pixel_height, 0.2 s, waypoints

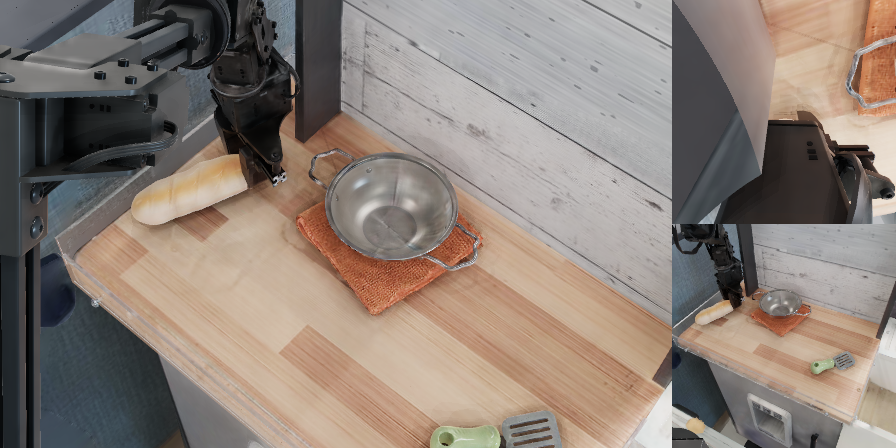R -68 603 482, 1 100 1, 53 1 -85, 25. Camera 624, 0 82 57, 100 0 0

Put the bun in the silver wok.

R249149032500501500475
